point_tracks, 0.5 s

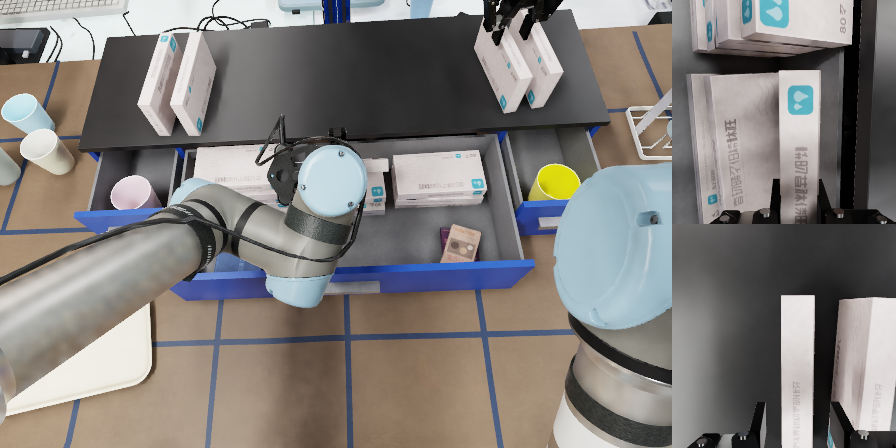R 298 -323 741, 5 41 91, 98 -21 4, 45. L 7 -102 777, 3 -18 98, -5 -98 -18, 22. Camera 808, -5 -41 -91
0: (536.3, -31.4, 0.632)
1: (491.9, 38.8, 0.740)
2: (528.5, 31.7, 0.742)
10: (338.6, 171.0, 0.659)
11: (339.3, 155.2, 0.773)
12: (340.4, 178.8, 0.781)

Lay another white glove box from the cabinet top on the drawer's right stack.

0: (529.7, -13.7, 0.656)
1: (497.2, 49.9, 0.765)
2: (513.6, 46.6, 0.766)
10: (339.0, 170.5, 0.677)
11: (339.2, 145.9, 0.788)
12: (341.1, 187.1, 0.802)
